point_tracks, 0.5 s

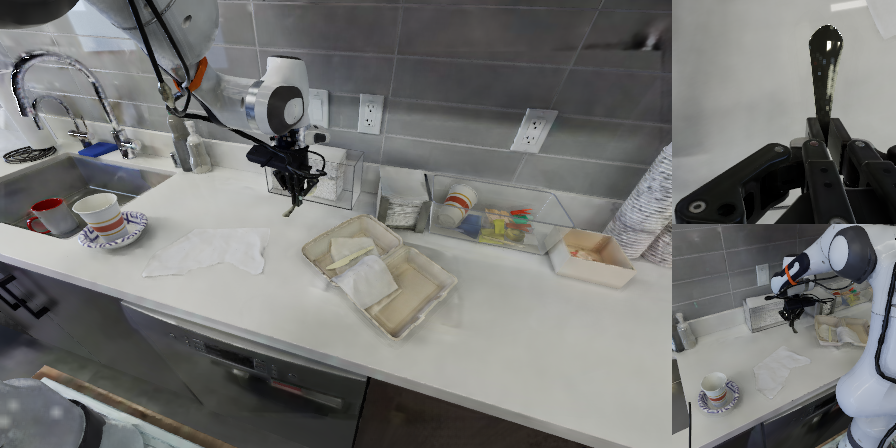R -108 -65 759, -2 78 62, -89 -30 35, 11. Camera 682, 3 -78 -62
0: (294.1, 161.2, 0.684)
1: (302.0, 202.4, 0.753)
2: (292.7, 199.4, 0.764)

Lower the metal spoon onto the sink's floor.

0: (278.7, 158.8, 0.690)
1: (286.0, 199.3, 0.762)
2: (280.4, 197.2, 0.770)
